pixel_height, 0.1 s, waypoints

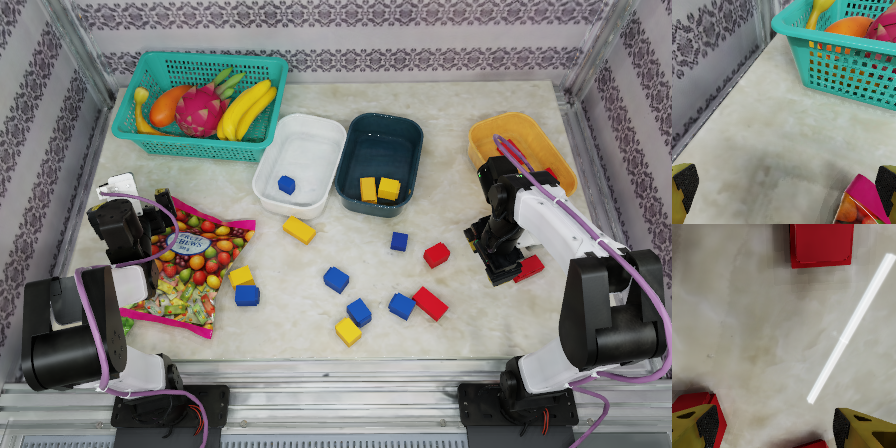R 272 882 415, 0 100 -1, 34 -1 -94, 57. L -409 845 534, -32 36 88, 94 4 33, 93. Camera 953, -1 87 49, 100 1 0

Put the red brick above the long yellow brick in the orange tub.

R501258072500500500501 L133201109501501500500
